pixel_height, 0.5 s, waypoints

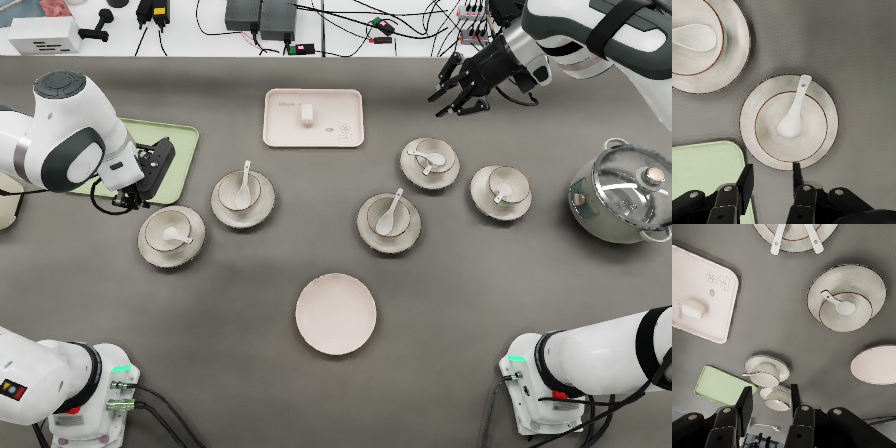R 240 686 568, -61 79 -10, 39 19 -90, 36. L -402 825 408, -3 100 -3, -23 -4 -97, 36. Camera 1039, 3 92 39, 100 -3 0

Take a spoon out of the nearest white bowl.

R364125316439559540501 L169224151503528497500
